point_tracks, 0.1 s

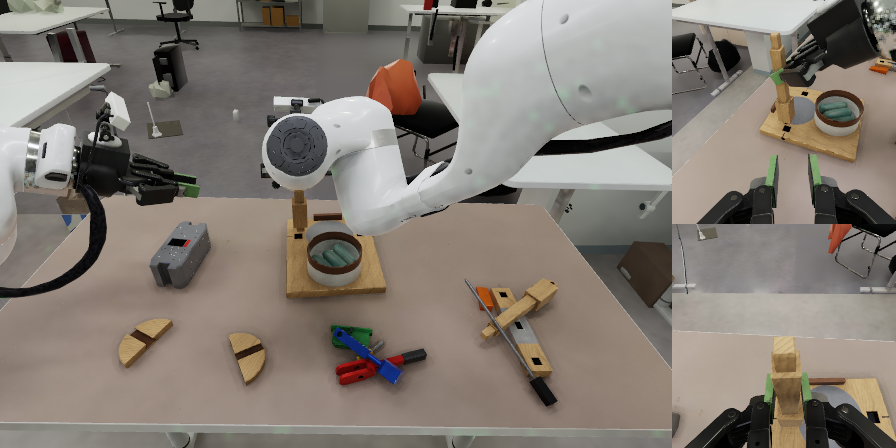R -78 -104 756, -10 -5 99, 99 -5 10, 21. L -254 -66 640, 78 10 61, 47 55 -69, 31. Camera 563, 3 -79 -61
0: (297.8, 167.4, 0.636)
1: (288.0, 173.9, 0.754)
2: (307.9, 173.2, 0.758)
10: (110.7, 173.6, 0.566)
11: (193.5, 193.5, 0.622)
12: (187.8, 179.6, 0.657)

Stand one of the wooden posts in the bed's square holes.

0: (295.3, 173.8, 0.638)
1: (291.1, 177.0, 0.756)
2: (300.9, 176.7, 0.758)
10: (110.7, 173.7, 0.566)
11: (193.6, 193.7, 0.622)
12: (187.7, 179.6, 0.657)
